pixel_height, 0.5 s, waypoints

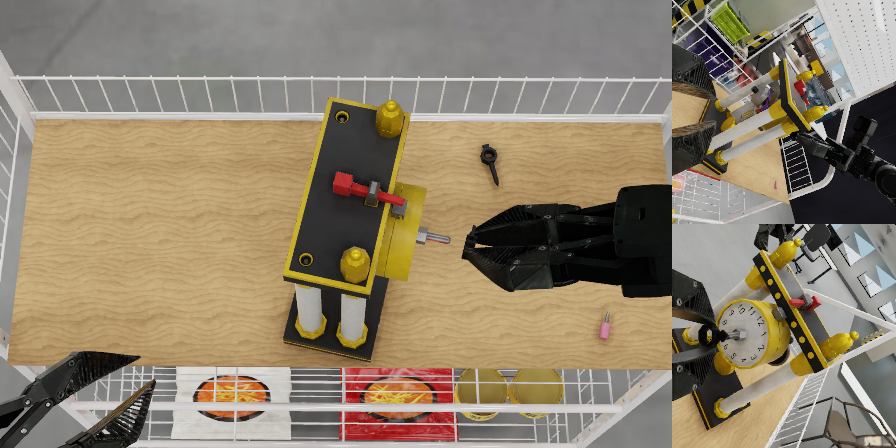R 124 856 303, -93 36 8, 26 49 83, 20. L -162 838 186, 76 20 62, 50 43 -75, 20. Camera 1025, 0 94 35, 100 0 0

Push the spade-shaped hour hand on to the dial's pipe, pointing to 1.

R471244168500492500480 L133378186500500500501
